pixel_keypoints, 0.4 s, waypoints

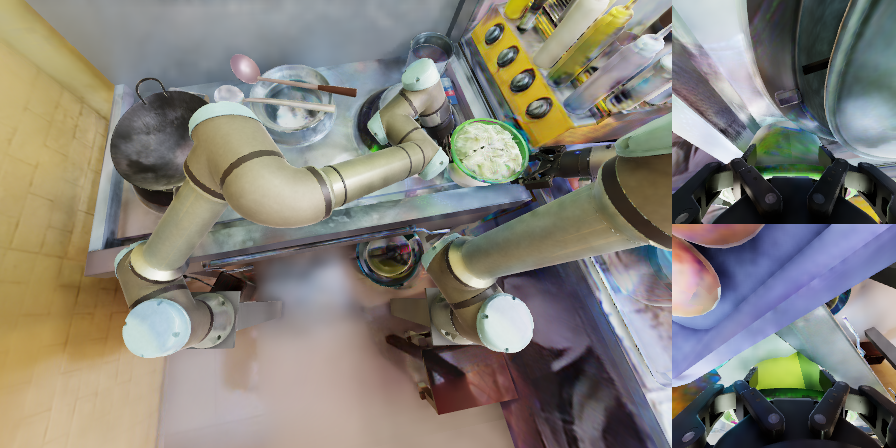R 570 -170 730, -49 -7 87, -55 80 -25, 88. L 376 -242 754, 60 33 73, 15 -94 30, 88. Camera 740, -1 -31 -95

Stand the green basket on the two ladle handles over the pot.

R728410504683401503672438503 L605355504614371503613411503
